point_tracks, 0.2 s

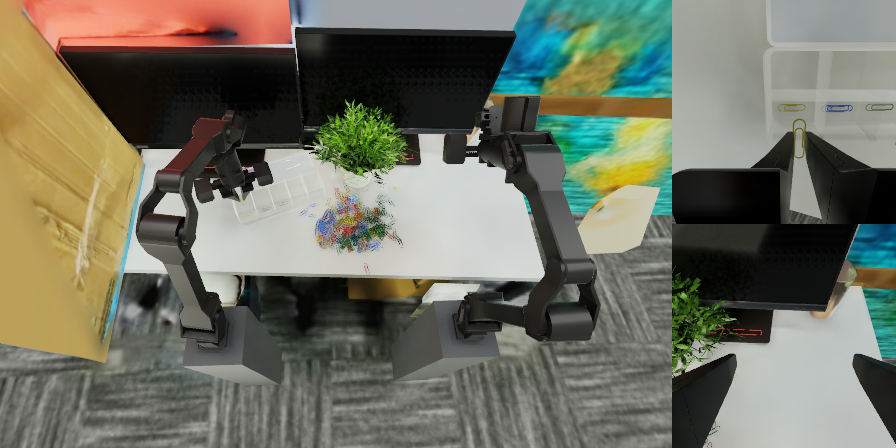R 319 -183 802, -2 -35 94, 100 -3 1, 86. L -255 -70 937, -2 49 87, 94 -30 19, 7. Camera 890, 2 -47 -88
0: (499.7, 151.9, 0.690)
1: (452.6, 144.5, 0.802)
2: (498.8, 143.2, 0.803)
10: (229.5, 169.9, 0.832)
11: (245.5, 196.4, 0.939)
12: (235.5, 199.3, 0.934)

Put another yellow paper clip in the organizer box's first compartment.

0: (499.7, 151.9, 0.690)
1: (452.7, 144.5, 0.802)
2: (498.9, 143.2, 0.803)
10: (231.9, 173.7, 0.846)
11: (247.1, 199.5, 0.953)
12: (238.1, 202.1, 0.948)
